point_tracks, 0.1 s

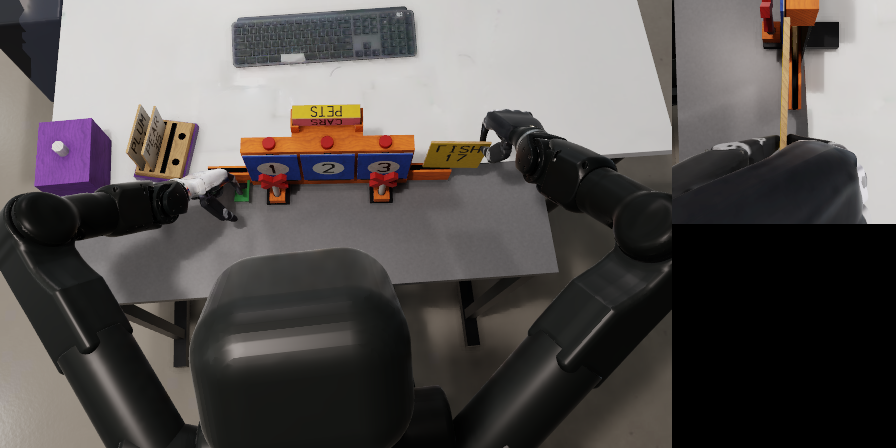R 266 -141 1054, -35 30 89, -2 -95 31, 4, tips -21 99 164, -22 129 171, -27 102 120, -46 104 116, -64 103 111. L -199 -37 1149, 48 51 71, 6 -83 55, 55, tips -6 81 167, -6 152 177, 7 100 122, 26 105 118, 44 108 116. Camera 1146, -2 -31 -95
0: (524.0, 116.0, 0.948)
1: (482.3, 152.7, 1.050)
2: (481.1, 140.6, 1.058)
3: (-0.021, 0.099, 0.164)
4: (-0.022, 0.129, 0.171)
5: (-0.027, 0.102, 0.120)
6: (-0.046, 0.104, 0.116)
7: (-0.064, 0.103, 0.111)
10: (196.8, 170.7, 1.063)
11: (239.0, 190.2, 1.170)
12: (233.2, 220.9, 1.129)
13: (-0.006, 0.081, 0.167)
14: (-0.006, 0.152, 0.177)
15: (0.007, 0.100, 0.122)
16: (0.026, 0.105, 0.118)
17: (0.044, 0.108, 0.116)

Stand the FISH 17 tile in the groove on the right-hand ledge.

0: (521.7, 116.4, 0.956)
1: (481.0, 152.0, 1.059)
2: (479.8, 142.2, 1.066)
10: (196.9, 170.5, 1.063)
11: (239.3, 189.1, 1.171)
12: (233.0, 221.9, 1.127)
